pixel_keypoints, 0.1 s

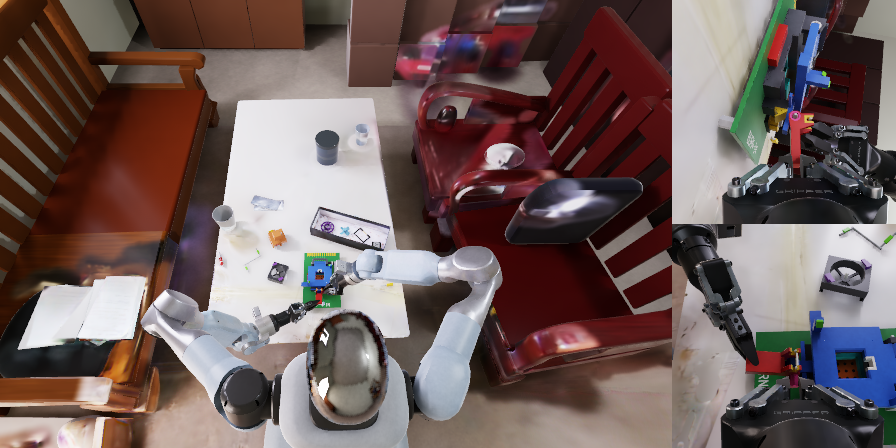R -45 266 1385, -54 44 72, 2 -85 53, 11. L -71 302 1357, 86 -34 37, 2 -72 -70, 10. Camera 1383, 2 -53 -85

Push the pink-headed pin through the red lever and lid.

R505586500489604502489597498 L454637503482615504482618498
